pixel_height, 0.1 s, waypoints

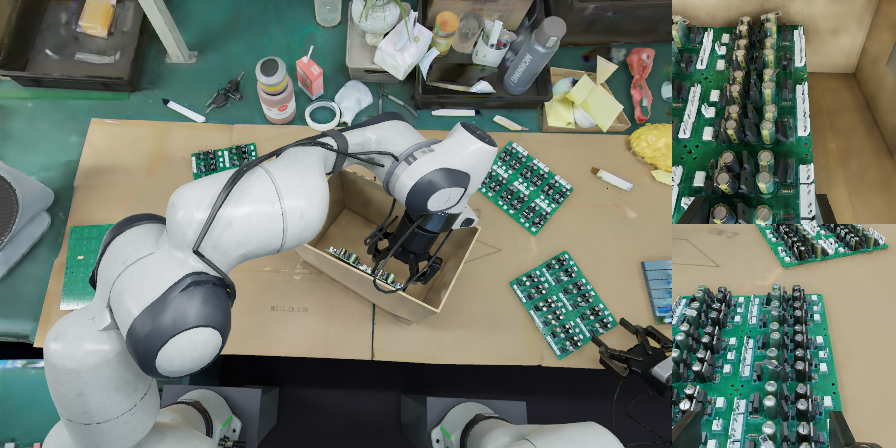R 625 1025 51, -38 59 71, 88 1 47, 77. L 110 882 147, -30 81 -51, 87 1 -49, 66. Camera 1073, 0 96 29, 100 0 0

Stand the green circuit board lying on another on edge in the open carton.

R607329044500500500501 L390278187499500500512
